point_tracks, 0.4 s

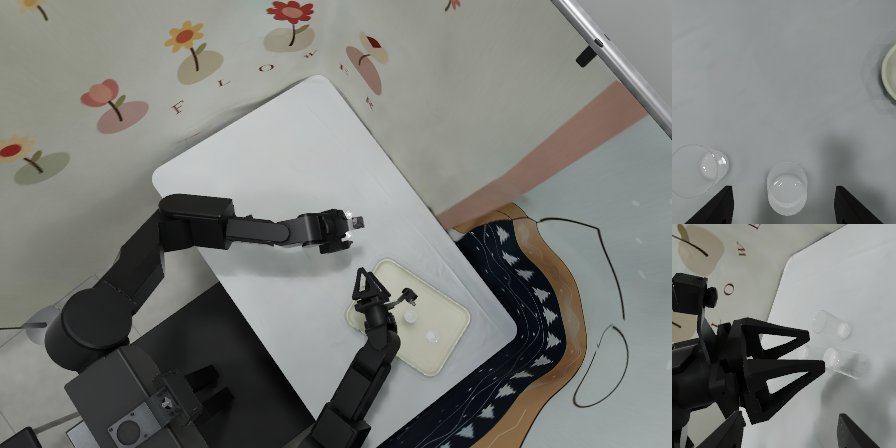R 73 124 1286, -23 -88 42, 45 28 85, 49. L 28 22 1362, 55 4 83, 17 97 -16, 52. Camera 1421, 0 -17 -99
0: (379.0, 321.3, 1.236)
1: (360.2, 271.7, 1.256)
2: (371.3, 277.3, 1.315)
10: (320.2, 231.1, 1.262)
11: (349.4, 245.9, 1.357)
12: (344.5, 218.8, 1.368)

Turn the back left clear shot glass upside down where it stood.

0: (378.9, 321.4, 1.236)
1: (360.0, 271.6, 1.256)
2: (371.5, 277.4, 1.315)
10: (321.7, 232.7, 1.287)
11: (349.4, 247.7, 1.382)
12: (344.7, 221.2, 1.394)
